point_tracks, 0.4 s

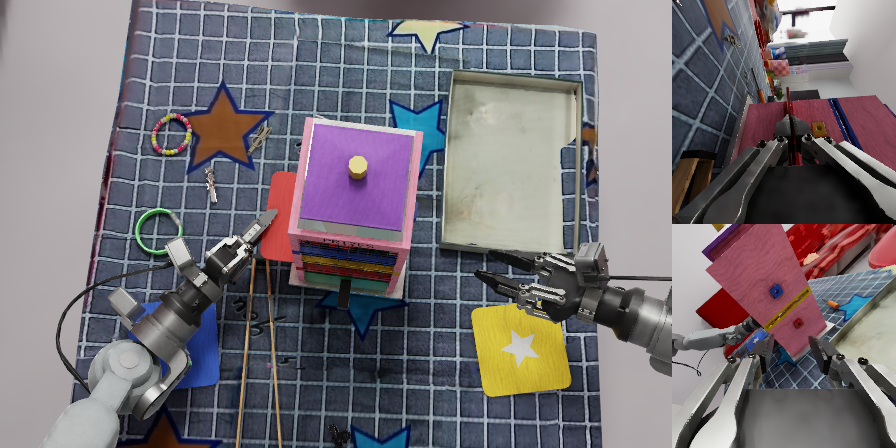R 201 54 1020, -87 -31 38, 49 -51 71, 51. L -90 -12 1100, 67 -71 20, 1 -27 -96, 4. Camera 1155, 0 -27 -96
0: (580.3, 296.6, 0.974)
1: (479.8, 280.1, 0.995)
2: (498.7, 250.8, 1.045)
10: (212.6, 277.5, 1.076)
11: (271.6, 213.3, 1.089)
12: (272.9, 218.0, 1.112)

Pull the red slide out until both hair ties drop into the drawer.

0: (534.4, 328.9, 0.972)
1: (436.3, 303.9, 0.999)
2: (460.2, 282.2, 1.053)
10: (214.5, 278.6, 1.075)
11: (274.1, 215.0, 1.090)
12: (275.1, 219.0, 1.109)
